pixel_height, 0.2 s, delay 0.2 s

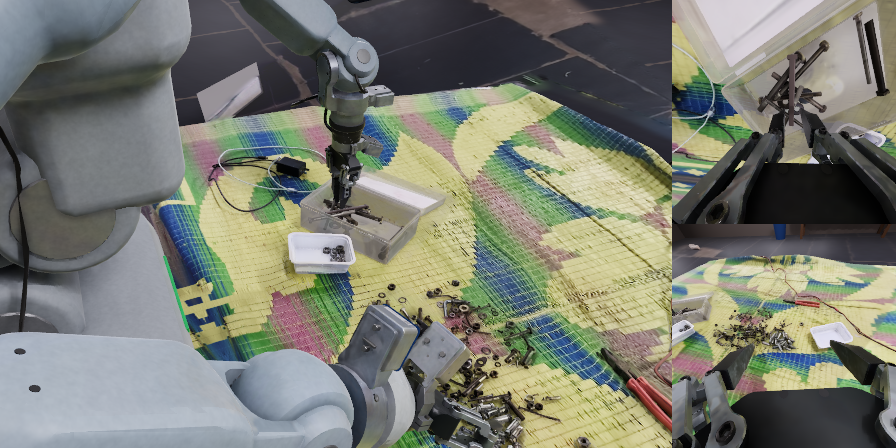R 142 575 470, 61 59 53, 65 2 -76, 101. L 5 742 1104, -8 100 0, 49 3 -87, 21. Camera 809, 0 59 81, 100 0 0

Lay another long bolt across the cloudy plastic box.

L339206054500500500501
